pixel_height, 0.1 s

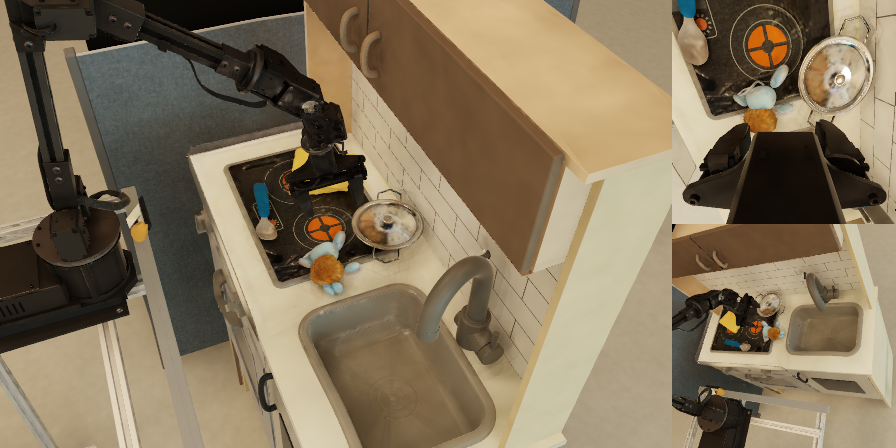R -7 584 630, 17 98 6, 96 -18 19, 56. Camera 775, 0 71 71, 100 0 0

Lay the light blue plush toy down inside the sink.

R329222162498510509500
